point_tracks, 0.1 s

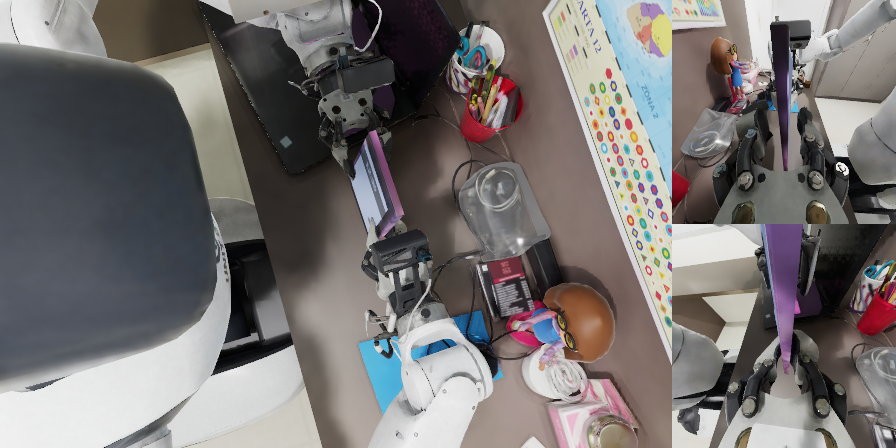R 61 -3 849, -34 -85 40, 94 -30 15, 10. L 44 -79 812, 32 94 -16, -94 30 -14, 37. Camera 1005, 0 -16 -99
0: (409.5, 295.3, 0.800)
1: (368.1, 224.8, 0.846)
2: (387.4, 218.6, 0.851)
10: (340.5, 90.5, 0.830)
11: (348.4, 173.3, 0.807)
12: (386.7, 161.7, 0.816)

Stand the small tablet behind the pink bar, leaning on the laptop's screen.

0: (410.1, 293.1, 0.799)
1: (371.9, 221.5, 0.846)
2: (384.6, 217.4, 0.849)
10: (325.4, 67.4, 0.839)
11: (330.2, 150.0, 0.816)
12: (376.4, 135.5, 0.827)
